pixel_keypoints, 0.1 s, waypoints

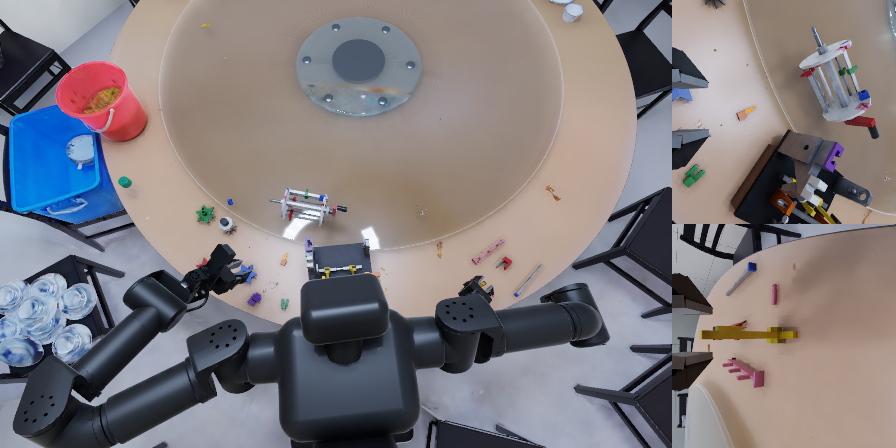R 492 201 1143, 62 -26 74, -63 -73 27, 33. L -289 139 1058, 42 -11 90, 70 67 -25, 37. Camera 1258, -2 -33 -94

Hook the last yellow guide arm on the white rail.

R635612500654600499640578502 L378582500414579499400557501
